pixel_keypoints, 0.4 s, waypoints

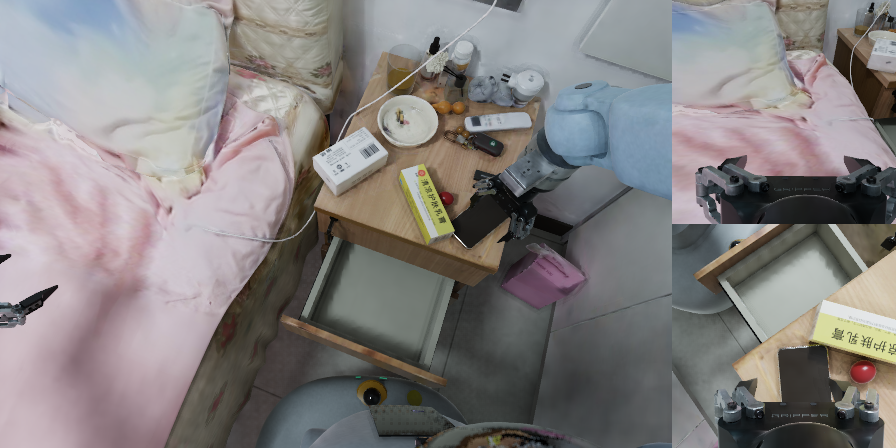R 281 1 807, -13 43 89, -56 -77 30, 78. L -487 74 693, 42 -41 81, 86 46 -21, 104. Camera 807, 0 -38 -93

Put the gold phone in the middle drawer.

R683426525676505522635445525
